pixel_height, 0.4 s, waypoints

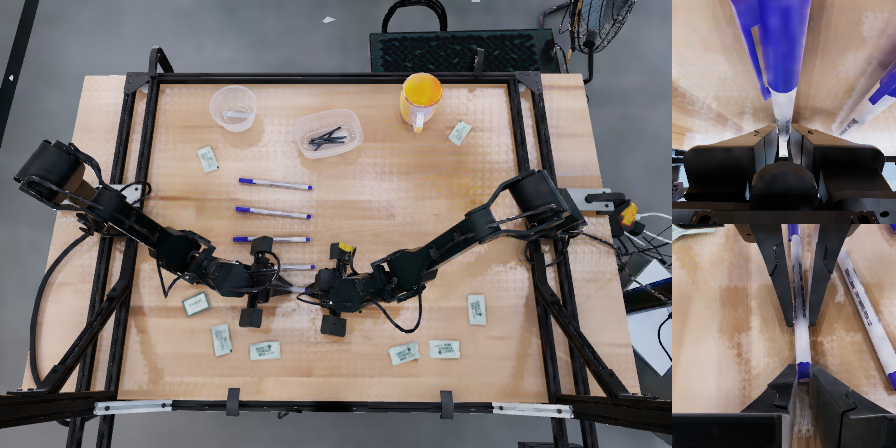R -58 962 166, -78 63 8, 11 1 99, 7. L -110 962 171, 77 64 -7, 10 0 100, 8. Camera 972, -1 95 31, 100 1 0

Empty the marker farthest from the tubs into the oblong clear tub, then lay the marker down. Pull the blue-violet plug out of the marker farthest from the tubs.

R317291010500500500493 L282288010500500500492
